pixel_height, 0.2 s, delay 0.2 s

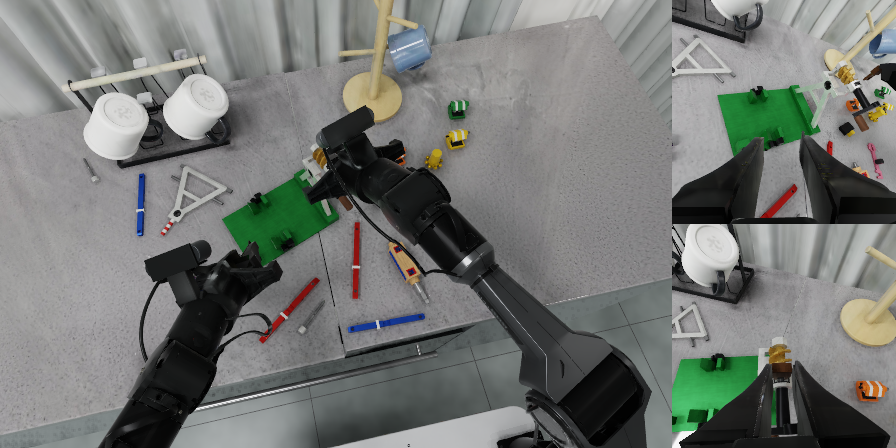R -5 574 364, -43 61 67, 84 0 54, 15. L -139 591 206, 12 58 80, 90 -41 16, 27. Camera 759, -1 92 40, 100 1 0

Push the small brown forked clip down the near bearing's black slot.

R335160171500500499485 L244256168500500500501
